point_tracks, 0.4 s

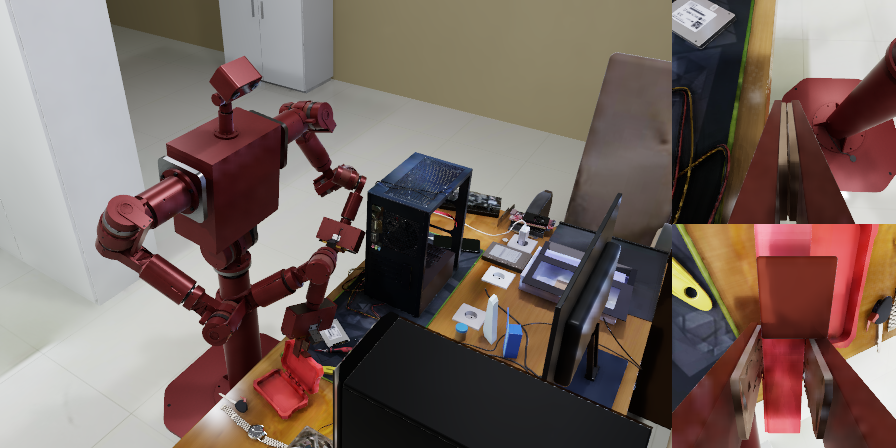R -95 337 1614, -25 89 38, -73 9 -68, 17. L -24 132 1942, -37 92 -9, -85 -30 43, 0. Base. Camera 1292, 0 -83 -56
0: (310.7, 312.8, 1.568)
1: (305.7, 348.9, 1.626)
2: (295.0, 352.1, 1.601)
10: (342.4, 230.4, 1.953)
11: (326.0, 264.0, 1.946)
12: (331.3, 266.0, 1.937)
base: (0.000, 0.000, 0.000)

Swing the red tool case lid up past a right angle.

0: (310.7, 312.9, 1.568)
1: (308.3, 348.1, 1.633)
2: (292.2, 353.0, 1.594)
10: (342.5, 230.4, 1.953)
11: (326.0, 264.0, 1.946)
12: (331.3, 266.0, 1.937)
